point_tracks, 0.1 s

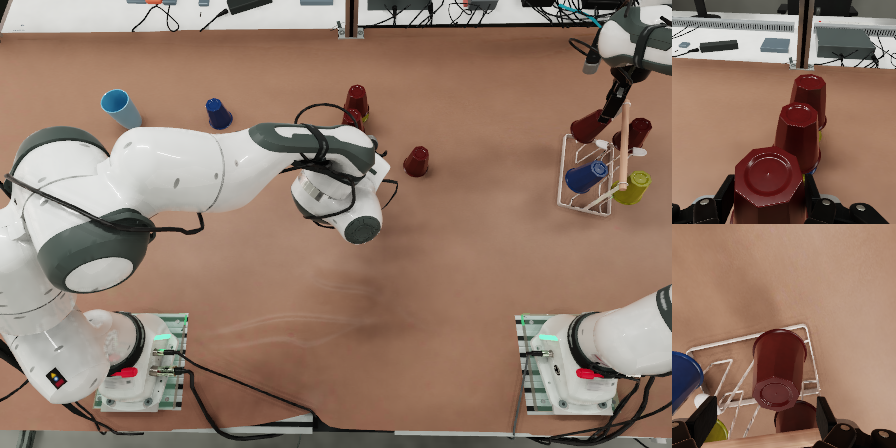R 667 -282 993, 16 47 87, 50 -80 35, 83. L 22 -192 1019, -8 -59 80, 100 -10 2, 60. Camera 1048, -2 -33 -94
0: (630.1, 70.3, 0.889)
1: (601.2, 124.3, 0.975)
2: (612.2, 95.2, 1.011)
10: (349.7, 171.3, 0.923)
11: (360.6, 146.6, 1.020)
12: (328.9, 149.5, 1.018)

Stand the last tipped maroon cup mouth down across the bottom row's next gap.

0: (631.5, 69.5, 0.888)
1: (603.0, 123.5, 0.975)
2: (614.4, 94.0, 1.010)
10: (350.5, 168.8, 0.923)
11: (353.4, 143.9, 1.018)
12: (337.5, 145.5, 1.017)
